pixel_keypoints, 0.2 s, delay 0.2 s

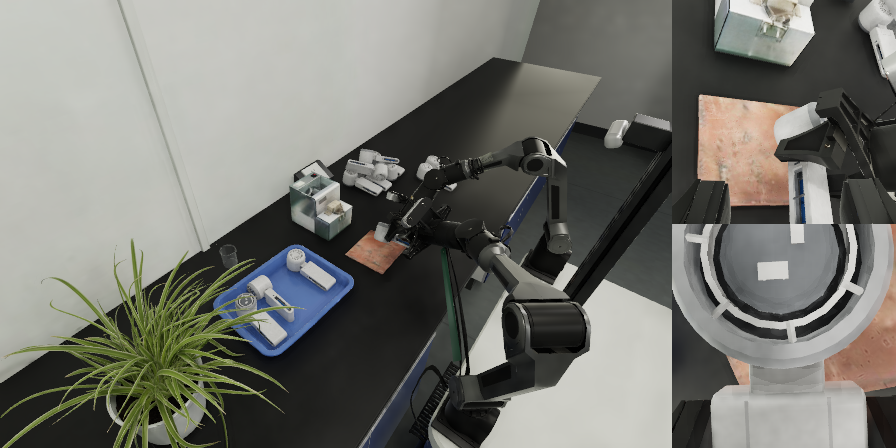R 184 45 1144, -48 80 37, 74 14 66, 44. L 188 13 945, -42 -9 90, 66 -72 24, 40. Camera 842, 0 -77 -64

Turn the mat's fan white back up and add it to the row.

R589467496561511491565516463 L607513504581495503569516505
